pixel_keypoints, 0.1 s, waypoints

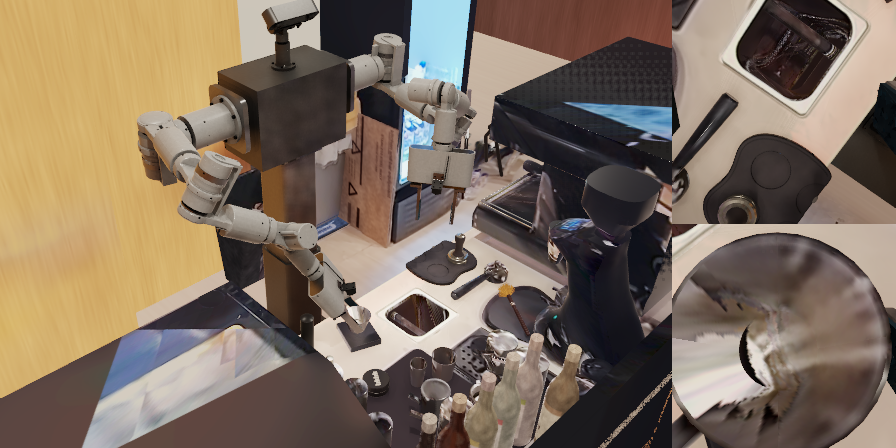R 53 242 1792, 57 67 48, 3 56 -83, 70. L 255 -19 1790, -5 94 35, -97 -13 19, 78. Base. Camera 1282, 0 -83 -56

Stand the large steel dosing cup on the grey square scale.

R495597500520631490521650509 L603423499580486499615493500
